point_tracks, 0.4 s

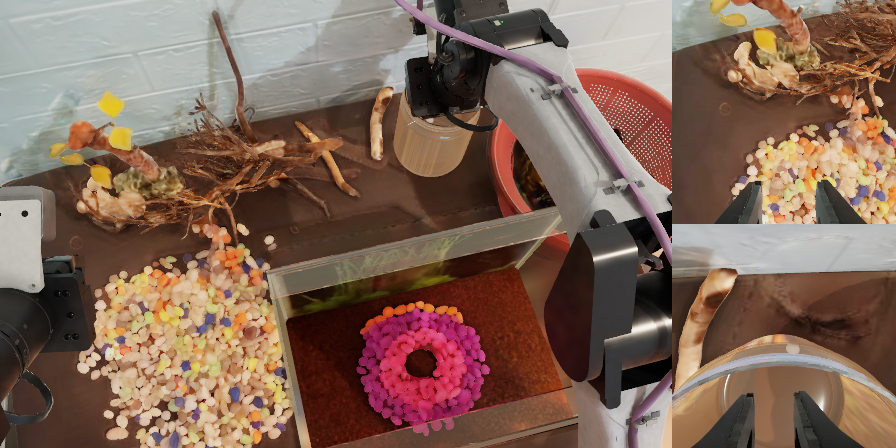R 126 -165 771, -8 -4 100, 98 -16 8, 16. L -247 40 545, -3 -36 93, 100 -4 2, 21. Camera 754, 0 -38 -92
0: (462.0, 76.2, 0.652)
1: (420.7, 97.0, 0.770)
2: (448.2, 93.0, 0.773)
10: (-3.5, 340.7, 0.433)
11: (84.9, 267.4, 0.545)
12: (38.6, 269.5, 0.544)

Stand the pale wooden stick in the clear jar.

0: (473.9, 58.1, 0.605)
1: (428.7, 83.1, 0.723)
2: (457.2, 78.9, 0.725)
10: (-3.4, 340.9, 0.433)
11: (85.3, 267.5, 0.545)
12: (38.4, 269.6, 0.544)
